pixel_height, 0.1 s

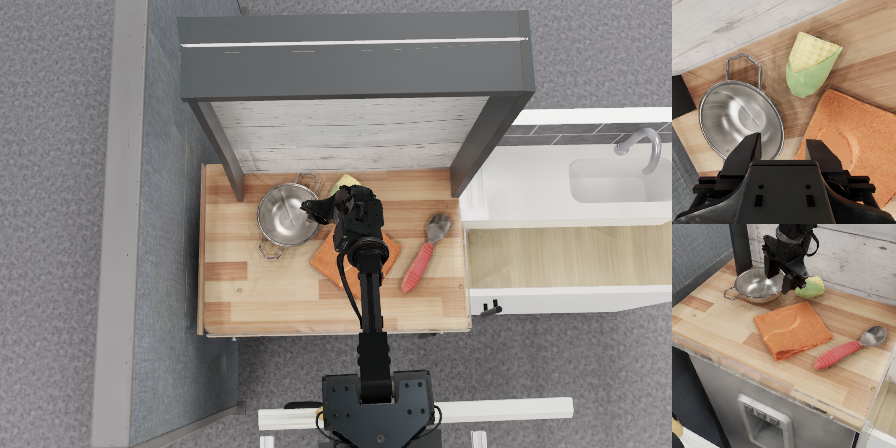R -13 930 204, -29 95 10, 90 31 -30, 38. Camera 996, 0 98 21, 100 0 0

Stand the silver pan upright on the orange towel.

R325221067500499500501
